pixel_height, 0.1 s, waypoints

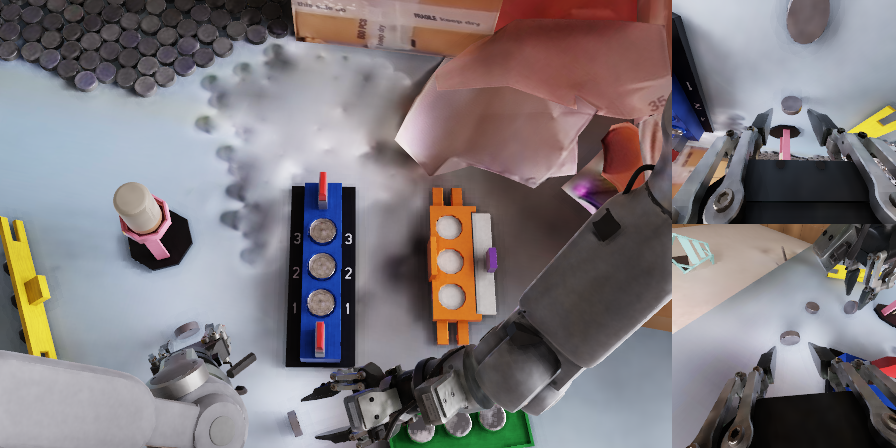R -27 967 84, -77 63 -12, -36 -26 90, 50. L -197 956 188, -21 87 45, -91 0 -41, 51. Camera 1002, 0 94 34, 100 0 0

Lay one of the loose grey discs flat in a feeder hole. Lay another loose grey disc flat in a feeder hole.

R304421022499499500501 L189334026500498499499
